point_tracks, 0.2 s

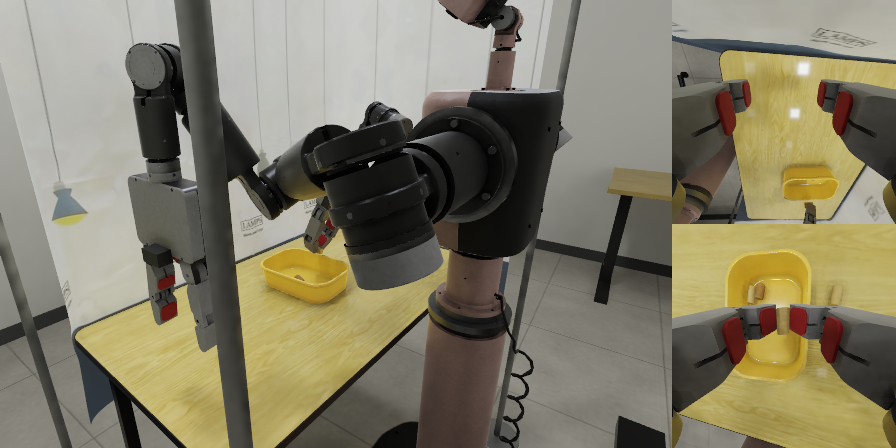R -64 72 1148, -39 84 38, 54 -12 83, 14. L -254 179 676, -1 93 36, -80 -22 56, 104. Camera 561, 0 -94 -34
0: (330.1, 213.8, 1.102)
1: (310.5, 249.8, 1.134)
2: (317.4, 247.8, 1.162)
10: (178.1, 265.7, 0.633)
11: (167.1, 315.9, 0.711)
12: (210.3, 342.7, 0.642)

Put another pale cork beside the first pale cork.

0: (334.3, 207.7, 1.149)
1: (315.8, 242.2, 1.184)
2: (322.6, 240.4, 1.211)
10: (178.0, 265.6, 0.633)
11: (166.7, 315.6, 0.711)
12: (210.5, 342.8, 0.641)
